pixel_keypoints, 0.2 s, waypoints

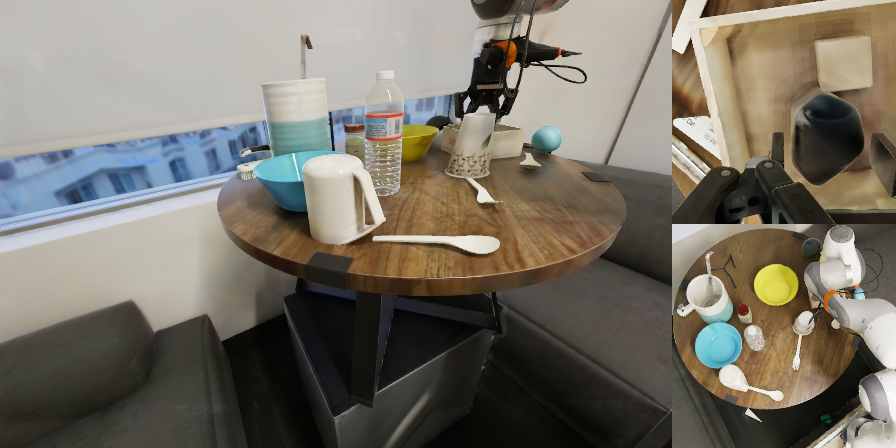R 363 -234 676, 7 88 47, -100 7 3, 58. Camera 191, -7 -88 -48

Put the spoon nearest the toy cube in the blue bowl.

R661250438661336444639339443
